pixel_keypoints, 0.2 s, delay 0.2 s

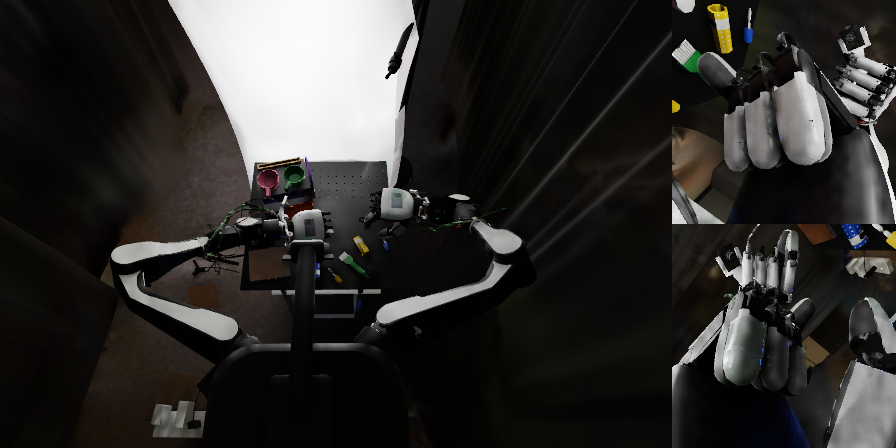R 112 17 1102, -53 77 35, 85 46 26, 33, tips 36 100 70, 38 42 76, 23 74 6, 39 72 -7, 54 70 -19. L -67 30 1171, 22 54 81, 97 -18 -15, 28, tips 34 -102 75, 36 -47 76, 19 -74 13, 34 -73 -1, 48 -73 -14. Camera 1163, -1 -46 -89

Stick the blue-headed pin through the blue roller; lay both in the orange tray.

R555473554543519582556518577t500500500i500500500 L466516533486546526468554521i500500500
